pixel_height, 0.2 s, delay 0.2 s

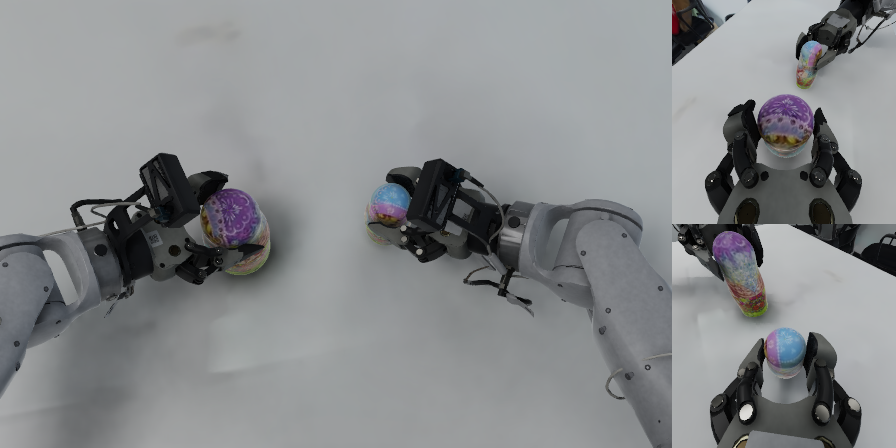R 55 924 293, -88 34 33, 35 0 94, 54. L -108 894 269, 84 34 43, 45 0 -89, 73. Camera 1005, 0 96 28, 100 0 0

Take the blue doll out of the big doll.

R384204080500499500526 L239217111500500500515
